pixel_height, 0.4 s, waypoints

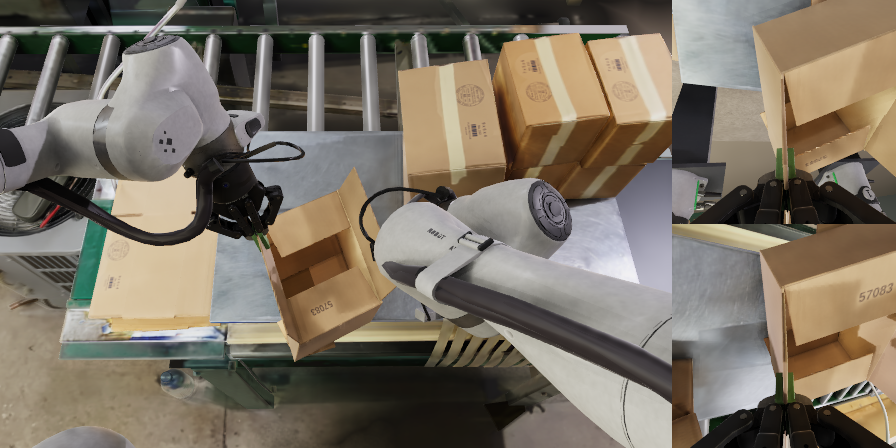R 74 775 336, -44 86 23, -87 -36 -33, 3. L -120 756 347, 28 90 -33, 93 -17 33, 3. Camera 958, 0 89 45, 100 0 0

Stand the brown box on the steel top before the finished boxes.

R432243199509450481497 L316273201498448509497
